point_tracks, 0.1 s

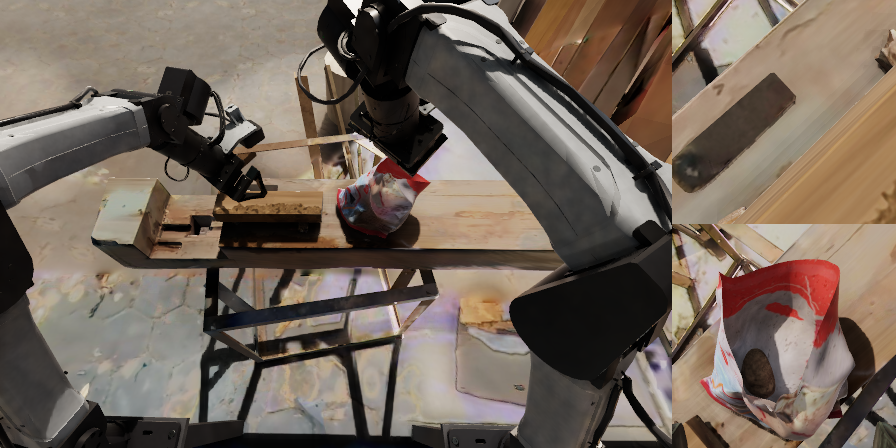R 93 -115 483, 23 13 96, 71 66 -26, 69. L -181 -88 642, 39 24 89, 72 52 -46, 97. Camera 585, -1 -50 -86
0: (393.4, 109.3, 0.367)
1: (376.1, 130.0, 0.494)
2: (421.1, 165.5, 0.471)
10: (199.5, 154.0, 0.535)
11: (263.9, 194.0, 0.615)
12: (229.0, 167.4, 0.669)

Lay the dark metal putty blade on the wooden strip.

0: (393.5, 109.3, 0.367)
1: (376.5, 130.1, 0.494)
2: (421.1, 165.2, 0.471)
10: (204.7, 147.7, 0.524)
11: (268.2, 181.3, 0.619)
12: (220.9, 163.2, 0.656)
